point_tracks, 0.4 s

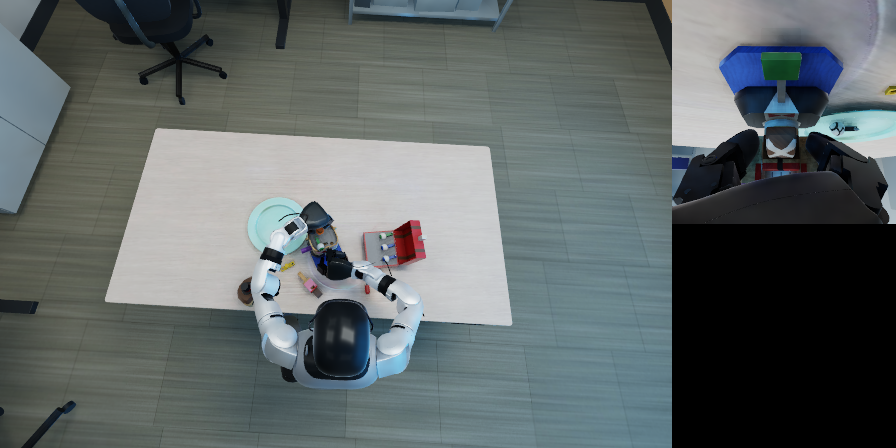R -26 118 1075, -33 -48 81, -91 38 -14, 39, tips -10 58 131, -12 104 130, -47 41 57. L -60 14 1032, 0 31 95, 90 -42 14, 28, tips 3 66 123, 3 103 129, 45 46 56. Camera 1132, 1 -32 -95
0: (340.1, 277.2, 0.977)
1: (336.4, 253.2, 1.079)
2: (321.4, 259.7, 1.071)
3: (-0.010, 0.058, 0.131)
4: (-0.012, 0.104, 0.130)
5: (-0.047, 0.041, 0.057)
10: (316.8, 216.5, 0.918)
11: (325.0, 225.2, 1.035)
12: (312.5, 231.0, 1.028)
13: (0.003, 0.066, 0.123)
14: (0.003, 0.103, 0.129)
15: (0.045, 0.046, 0.056)

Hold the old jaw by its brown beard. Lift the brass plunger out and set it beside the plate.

0: (340.1, 277.1, 0.977)
1: (331.5, 255.3, 1.077)
2: (326.4, 257.5, 1.074)
3: (-0.009, 0.067, 0.130)
4: (-0.010, 0.096, 0.128)
10: (316.8, 216.6, 0.918)
11: (321.3, 227.0, 1.033)
12: (316.1, 229.4, 1.031)
13: (0.002, 0.071, 0.122)
14: (0.002, 0.098, 0.128)
